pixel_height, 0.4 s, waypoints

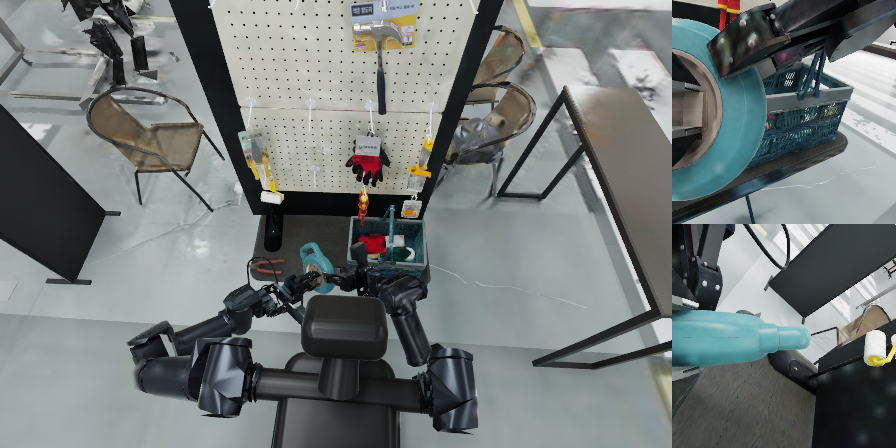R -22 1138 511, -70 55 45, 70 42 58, 43. L -77 1168 506, 72 41 57, -16 89 -43, 26. Camera 1374, 0 85 53, 100 0 0

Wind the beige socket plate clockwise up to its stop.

R331274237500500500457 L314280209501501500515
